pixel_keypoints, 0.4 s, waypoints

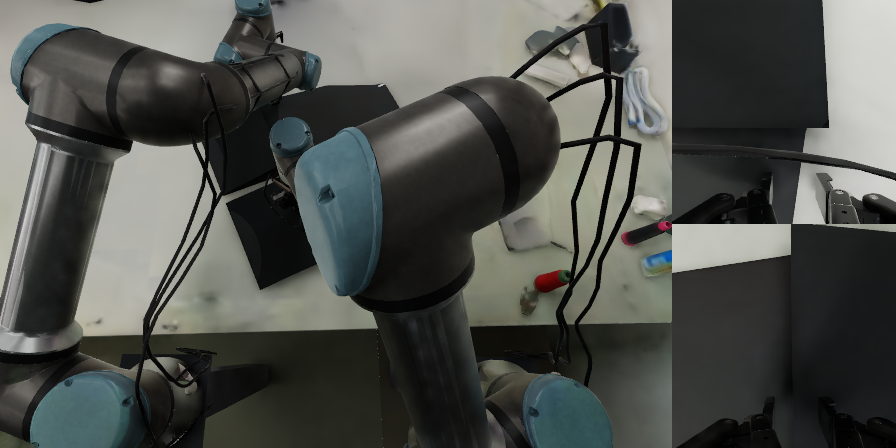R -84 -55 970, -2 33 95, -91 38 -15, 40. L -183 -370 1105, -2 33 94, -42 -86 29, 39. Camera 948, 2 -32 -95

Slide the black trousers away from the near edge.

R463439504477462502458475504 L431266503434300502441320504
